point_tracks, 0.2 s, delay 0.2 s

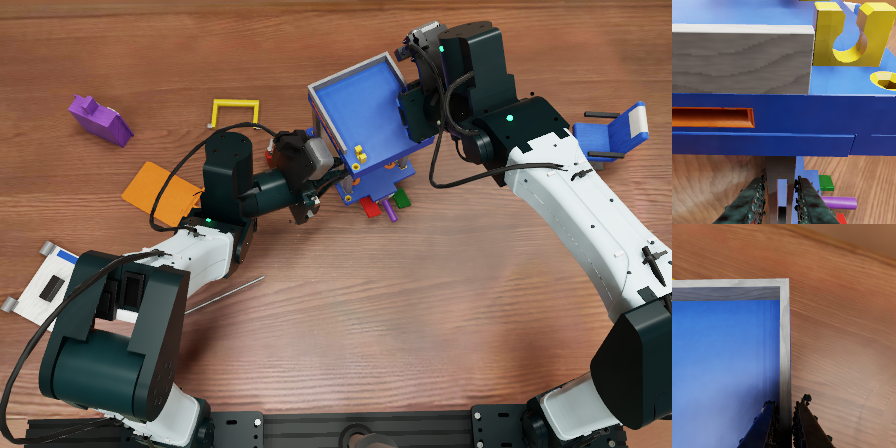R 105 -180 786, -32 -36 87, 89 -42 15, 5. L 8 -81 826, 86 -32 39, 44 85 -29, 12. Camera 899, 0 -33 -95
0: (456.8, 109.9, 0.681)
1: (404.7, 97.0, 0.784)
2: (420.6, 89.9, 0.788)
10: (265.5, 192.4, 0.779)
11: (346.1, 177.0, 0.822)
12: (336.3, 158.9, 0.831)

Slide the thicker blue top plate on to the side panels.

0: (451.3, 100.1, 0.684)
1: (401.3, 88.2, 0.787)
2: (414.6, 82.3, 0.790)
10: (265.7, 192.6, 0.779)
11: (344.5, 173.8, 0.823)
12: (338.1, 162.2, 0.829)
